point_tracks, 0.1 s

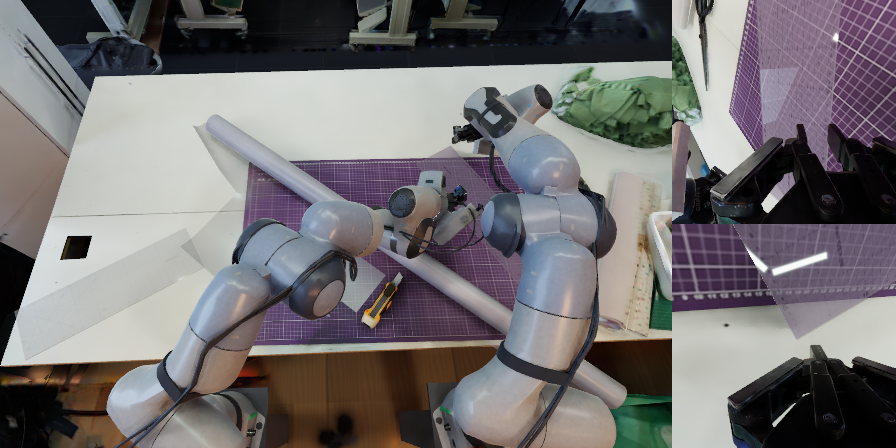R 397 -279 1264, -35 11 93, -94 -3 -35, 0. L 364 -56 1146, 62 -2 78, -59 65 48, 29. Camera 1056, 0 -45 -89
0: (480.6, 127.5, 1.153)
1: (457.6, 140.4, 1.268)
2: (452.7, 139.8, 1.261)
10: (440.5, 204.7, 1.052)
11: (450.6, 210.8, 1.158)
12: (462.6, 199.9, 1.134)

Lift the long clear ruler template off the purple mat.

0: (478.5, 128.4, 1.162)
1: (455.9, 141.0, 1.277)
2: (451.0, 140.4, 1.270)
10: (440.5, 204.7, 1.052)
11: (450.7, 210.8, 1.158)
12: (462.6, 200.0, 1.135)
